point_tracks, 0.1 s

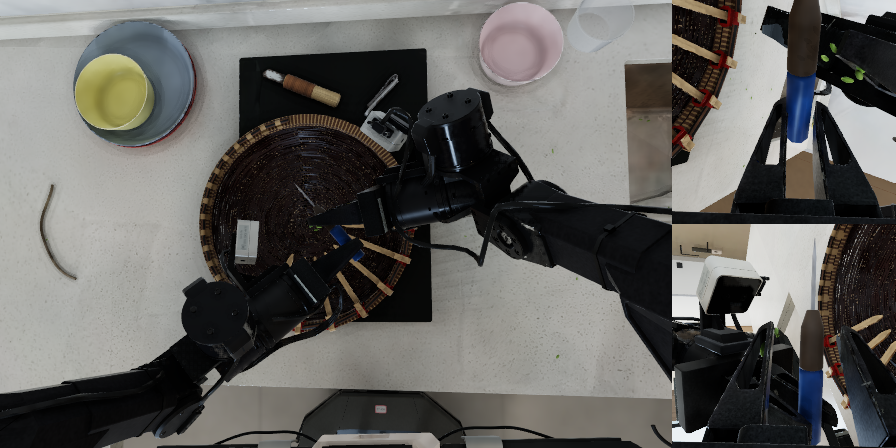R -8 -10 536, -90 17 41, 38 -21 90, 39. L 16 30 535, 74 -57 35, 22 -29 -93, 13. Camera 706, -10 -5 -99
0: (428.3, 196.5, 0.486)
1: (318.6, 220.9, 0.509)
2: (338.2, 211.4, 0.563)
10: (268.7, 314.5, 0.493)
11: (353.0, 246.0, 0.520)
12: (346.1, 252.8, 0.551)

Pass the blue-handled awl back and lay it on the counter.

0: (456.0, 192.4, 0.473)
1: (334.9, 221.6, 0.478)
2: (366.1, 205.4, 0.569)
10: (268.7, 314.5, 0.493)
11: (351.6, 247.4, 0.526)
12: (347.4, 251.5, 0.545)
